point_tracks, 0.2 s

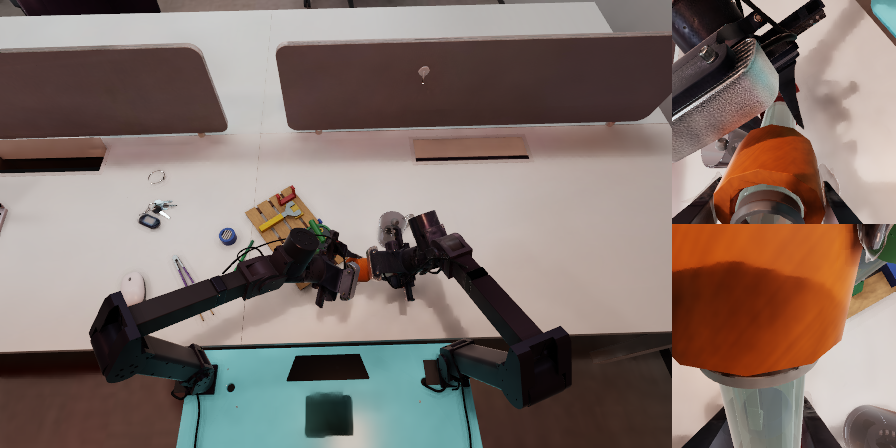R 114 114 918, -56 30 77, -12 -95 28, 35. L 40 104 856, 81 8 59, -21 97 15, 57. Camera 968, -1 -48 -88
0: (417.5, 259.2, 0.825)
1: (383.9, 281.4, 0.910)
2: (380.3, 259.4, 0.925)
10: (309.2, 268.5, 0.785)
11: (349.7, 285.1, 0.861)
12: (357.1, 253.2, 0.850)

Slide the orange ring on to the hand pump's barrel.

0: (416.9, 259.3, 0.824)
1: (381.2, 274.7, 0.912)
2: (379.8, 266.6, 0.917)
10: (309.0, 269.3, 0.789)
11: (350.1, 279.6, 0.865)
12: (354.3, 262.1, 0.859)
